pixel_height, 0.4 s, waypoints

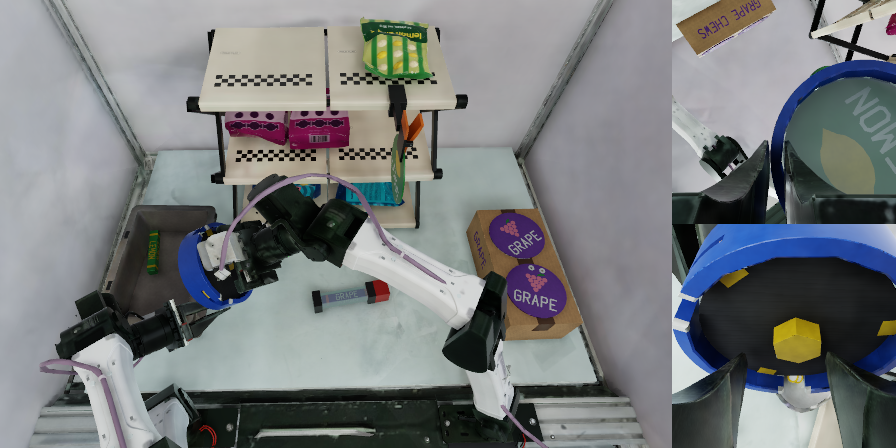R -174 648 352, -83 56 -8, -37 -43 83, 60. L -202 700 293, 74 38 56, -36 -48 80, 9. Camera 925, 1 83 56, 100 -1 0

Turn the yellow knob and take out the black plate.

R228261287502501504501 L220307225500500500491
